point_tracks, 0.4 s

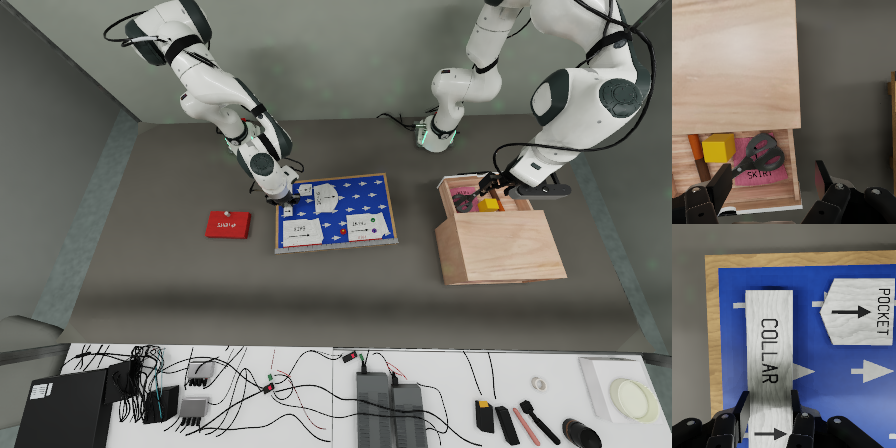R -213 -84 995, 0 26 97, 100 -7 1, 37. L 497 -98 711, 4 34 94, -100 1 4, 72. Camera 1054, -4 -33 -94
0: (281.2, 194.5, 0.879)
1: (281.2, 205.4, 0.994)
2: (294.2, 204.5, 0.995)
10: (521.5, 171.8, 0.598)
11: (478.6, 193.1, 0.713)
12: (508.7, 192.8, 0.709)

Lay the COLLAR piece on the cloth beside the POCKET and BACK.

0: (280.2, 193.8, 0.880)
1: (285.5, 204.7, 0.996)
2: (290.1, 204.3, 0.995)
10: (521.5, 171.8, 0.598)
11: (478.6, 193.1, 0.713)
12: (508.7, 192.7, 0.709)
